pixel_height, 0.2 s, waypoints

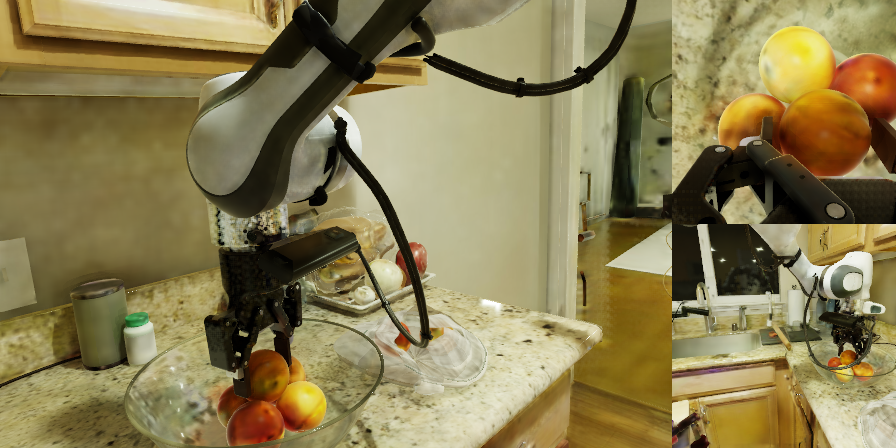R -105 274 508, 0 100 1, -52 1 -86, 72. Camera 364, -1 18 98, 100 7 0

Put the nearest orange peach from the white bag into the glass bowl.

R264357115499501499516
